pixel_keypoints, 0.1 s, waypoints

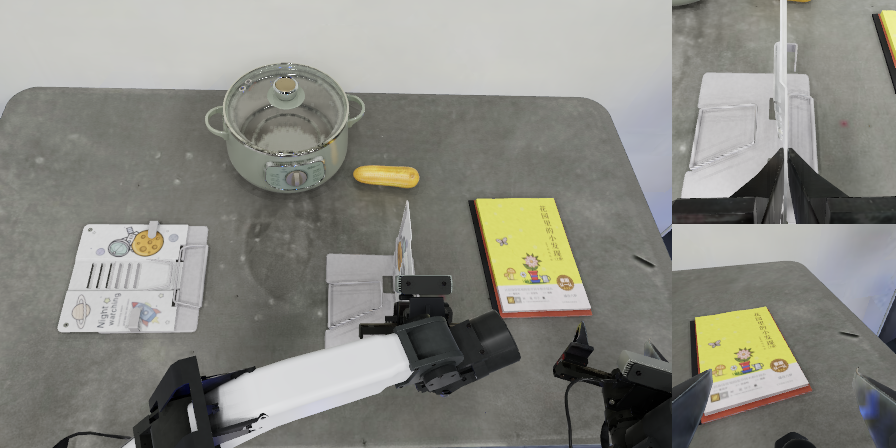R 386 160 705, 25 -59 77, 96 27 -10, 88. L 112 122 747, -3 -22 97, 100 1 3, 2. Camera 847, 5 -52 -85

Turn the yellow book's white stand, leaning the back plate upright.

R794785500739656500814687501 L590675504578620503566620503
